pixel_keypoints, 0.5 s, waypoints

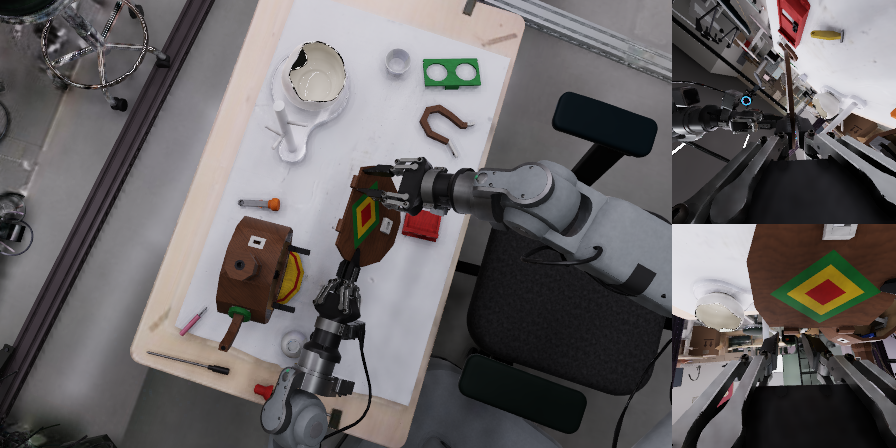R 50 -73 848, -77 -13 62, -32 93 -20, 35. L 33 52 881, 31 -93 20, -69 -8 72, 6. Camera 1037, 1 -13 -99

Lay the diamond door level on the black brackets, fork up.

R614454470554419474543468472 L496640500513542498522545503
